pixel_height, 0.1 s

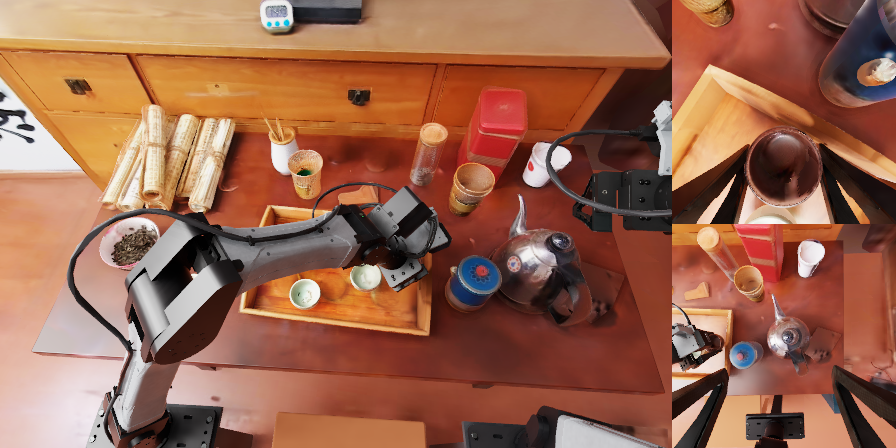R 364 398 266, 2 88 47, 100 1 -6, 98. L 136 655 317, 47 86 20, 39 1 -92, 63. Camera 709, -1 85 53, 100 1 0

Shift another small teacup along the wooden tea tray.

R620211312500500500500 L405267046499499502497
